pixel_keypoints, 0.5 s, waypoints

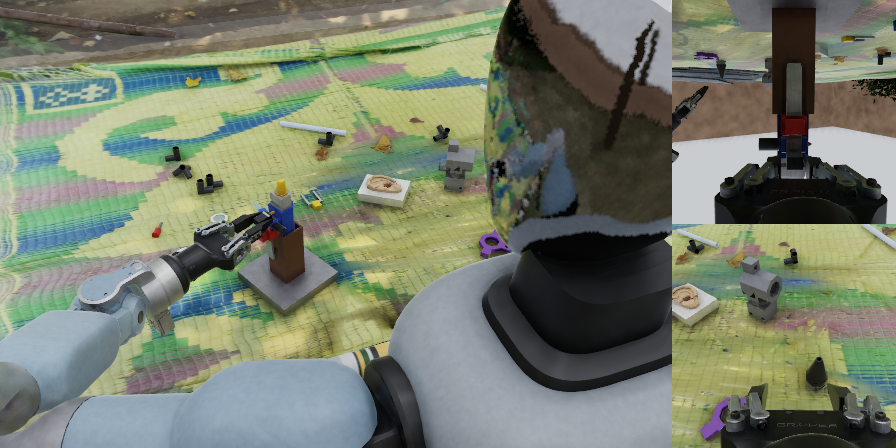R 401 -46 1241, -26 11 96, 94 -20 28, 62. L -123 -8 1072, 70 -47 53, -71 -47 52, 24. Camera 883, 0 -75 -66

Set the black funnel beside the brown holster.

R739458541686479539723467537 L371546500419483501438503499
